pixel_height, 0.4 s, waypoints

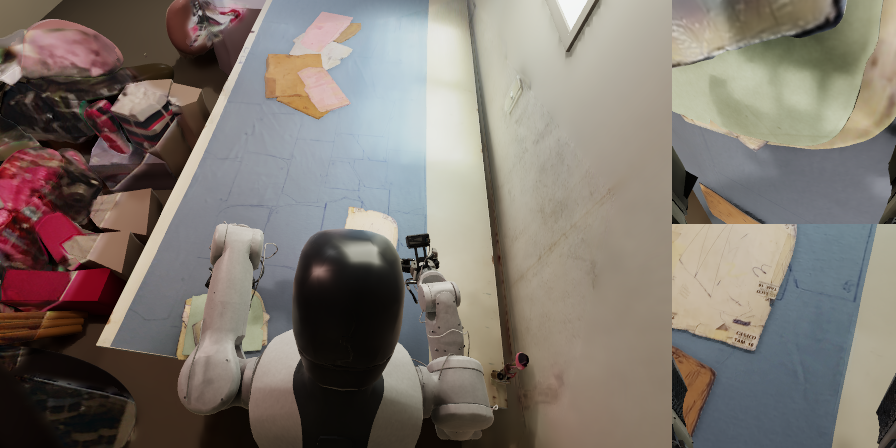R 260 1068 563, -8 55 83, 99 -3 12, 120. L -320 1212 460, -2 89 -45, 5 45 89, 120. Camera 1241, 0 84 54, 100 0 0

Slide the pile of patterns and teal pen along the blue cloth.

L247301030500500500501
